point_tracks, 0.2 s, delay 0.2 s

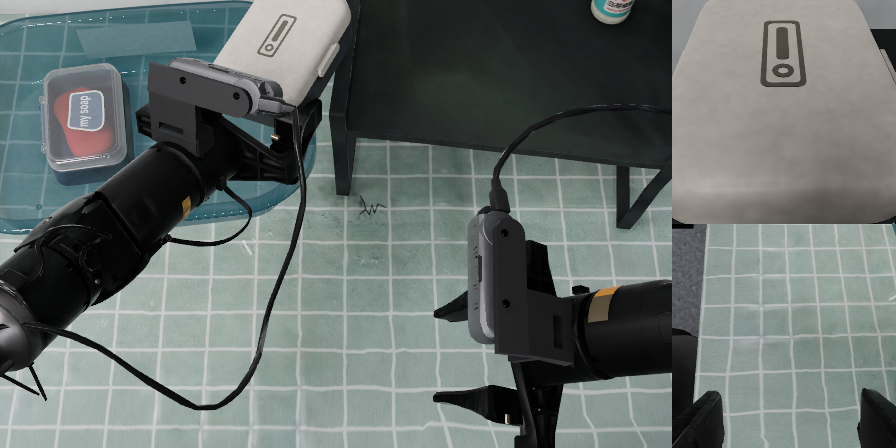R 88 98 668, -66 21 72, 4 -95 31, 56. L -61 -104 757, 48 -55 68, 88 32 -36, 85. Camera 890, 0 -38 -93
0: (592.5, 336.3, 0.581)
1: (453.9, 406.2, 0.657)
2: (453.5, 305.5, 0.680)
10: (178.3, 172.8, 0.675)
11: (317.6, 118.0, 0.738)
12: (212.4, 84.7, 0.776)

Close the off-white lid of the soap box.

0: (592.5, 336.2, 0.581)
1: (453.9, 406.6, 0.657)
2: (453.5, 305.1, 0.680)
10: (169.0, 138.4, 0.693)
11: (263.2, 82.3, 0.781)
12: (195.9, 75.4, 0.798)
